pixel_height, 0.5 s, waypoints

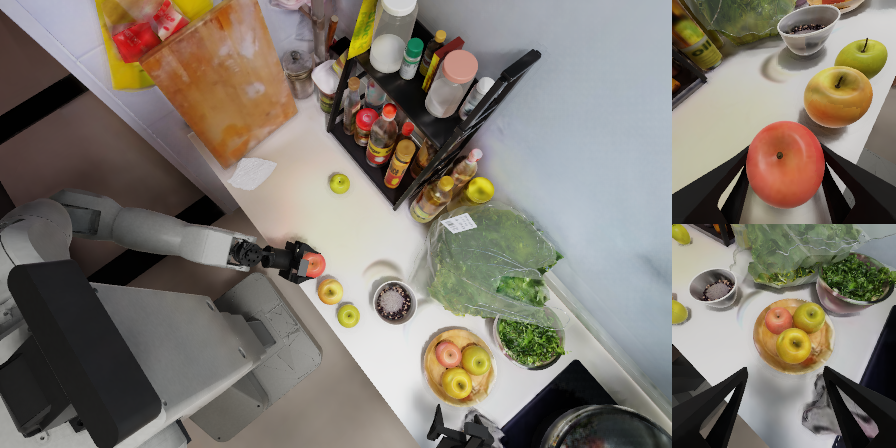R 297 970 -246, 18 70 69, 97 0 -25, 89. L -63 1068 133, 80 59 -8, -24 21 -95, 69. Camera 1110, 0 97 23, 100 0 0

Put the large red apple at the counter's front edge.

R457415140500500500501 L315266035501499499459
